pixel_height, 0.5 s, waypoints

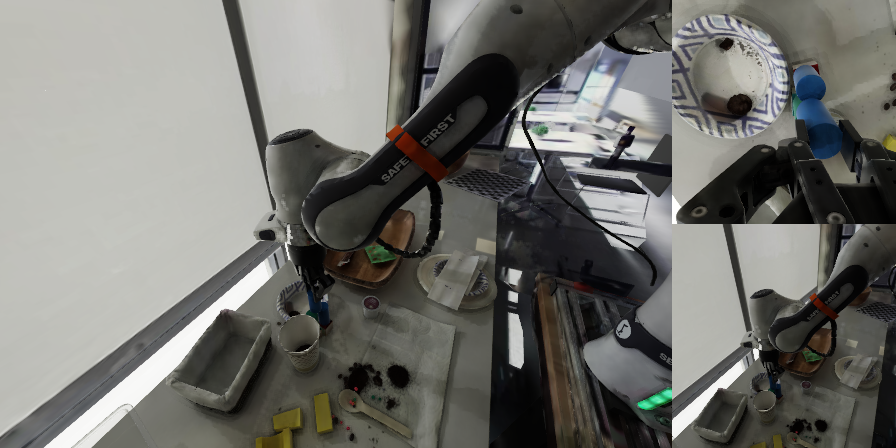R -74 422 355, -1 100 0, 63 1 -78, 29. Camera 579, -3 56 83, 100 6 0

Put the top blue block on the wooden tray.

R335281133500499499471
